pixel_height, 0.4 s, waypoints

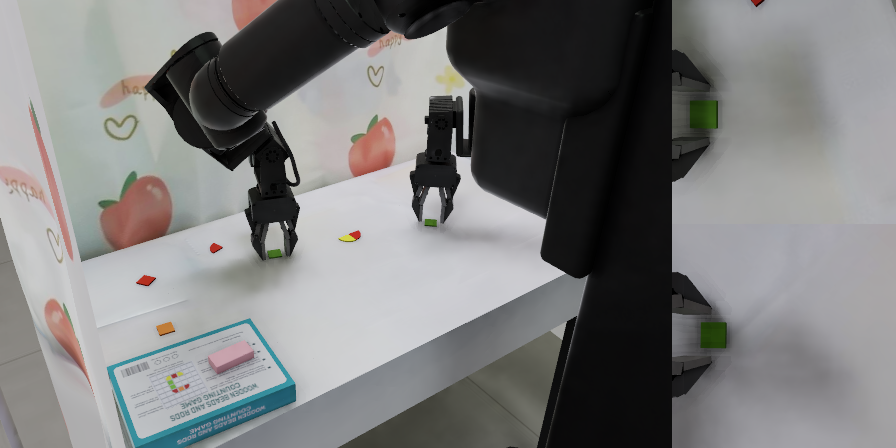R 191 646 1110, 0 100 0, 99 0 -14, 36. L -115 658 999, 0 100 0, 97 0 25, 39. Camera 674, 0 52 86, 100 0 0

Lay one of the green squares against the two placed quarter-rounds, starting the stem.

R432214027500500500501 L275251013500500500497
